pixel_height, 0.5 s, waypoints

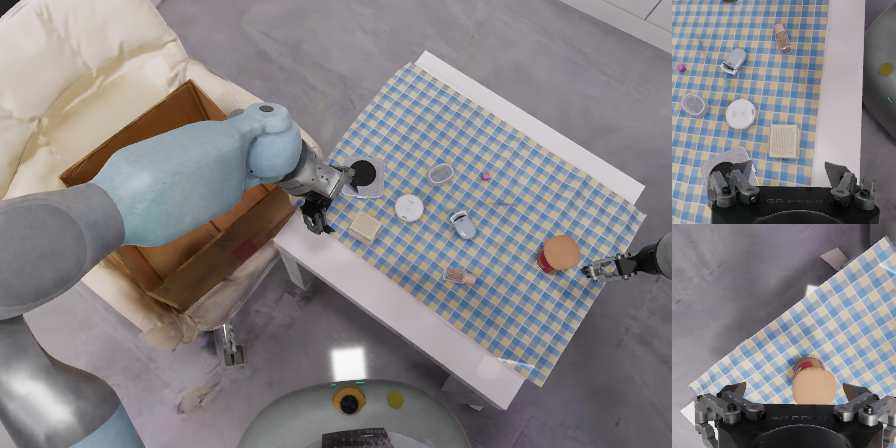R 474 925 202, -4 99 16, -96 1 -27, 103. L 16 933 300, 37 93 -2, -50 18 -85, 80. Camera 1075, 0 96 28, 100 0 0

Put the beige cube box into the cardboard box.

R609263150 L358217080482508509495
